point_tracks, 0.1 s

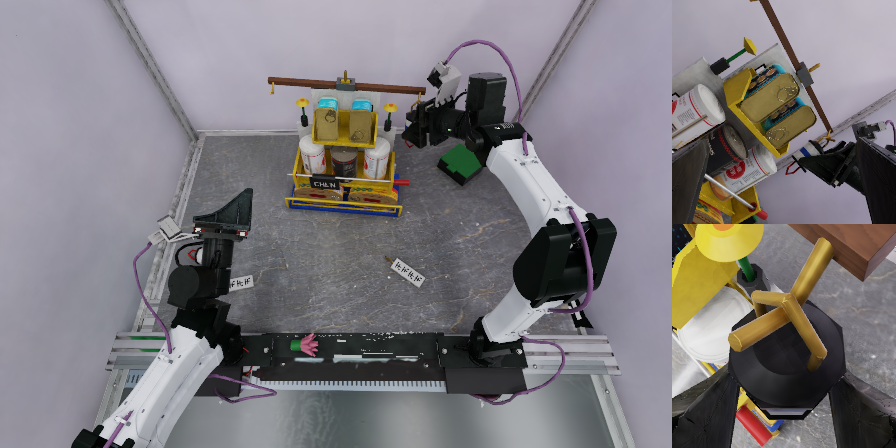R 190 -232 781, -60 -39 70, 78 -48 39, 47. L -194 -53 659, 6 -99 14, 37 -11 -92, 83. Camera 857, -3 -49 -87
0: (455.5, 139.7, 0.697)
1: (404.0, 134.5, 0.767)
2: (422.7, 124.5, 0.794)
10: (236.3, 256.5, 0.643)
11: (244.9, 193.5, 0.612)
12: (240.0, 202.6, 0.707)

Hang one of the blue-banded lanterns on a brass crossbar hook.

0: (454.9, 140.7, 0.702)
1: (411.0, 126.3, 0.774)
2: (417.8, 122.0, 0.781)
10: (236.3, 256.5, 0.643)
11: (244.9, 193.5, 0.612)
12: (239.9, 202.6, 0.707)
